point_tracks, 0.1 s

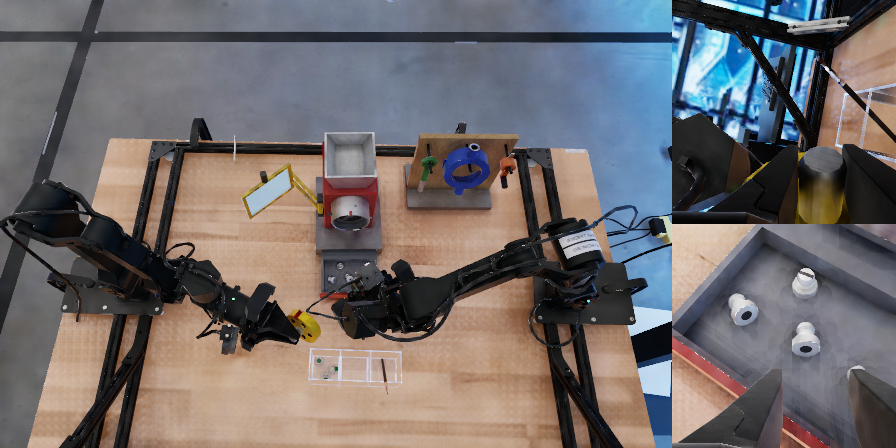R 51 129 1008, -39 -19 90, 82 -51 25, 23. L -77 202 857, 89 44 -7, -22 56 80, 16. Camera 1022, 0 -43 -91
0: (387.5, 304.5, 0.900)
1: (351.6, 290.6, 1.003)
2: (368.0, 279.6, 1.013)
10: (234.4, 305.9, 0.866)
11: (291.5, 340.0, 0.871)
12: (294.4, 332.5, 0.843)

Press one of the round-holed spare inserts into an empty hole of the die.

0: (387.6, 304.5, 0.900)
1: (351.6, 290.7, 1.003)
2: (368.2, 279.5, 1.014)
10: (231.5, 293.7, 0.877)
11: (290.5, 321.7, 0.876)
12: (290.0, 320.5, 0.857)
